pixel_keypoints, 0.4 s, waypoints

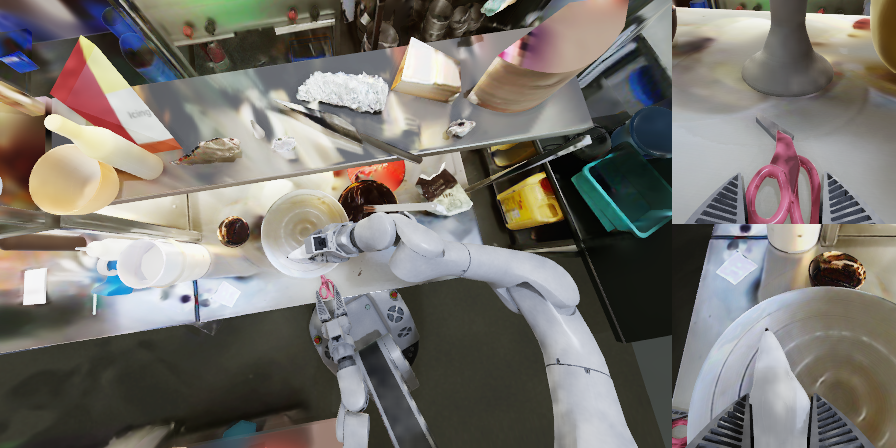R -76 77 705, -53 20 82, -15 -98 13, 47. L -35 260 870, -26 -68 69, 94 -33 4, 61. Camera 920, -1 -14 -99

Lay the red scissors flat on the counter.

R494531516476552515474525513 L499646500500596500482605500
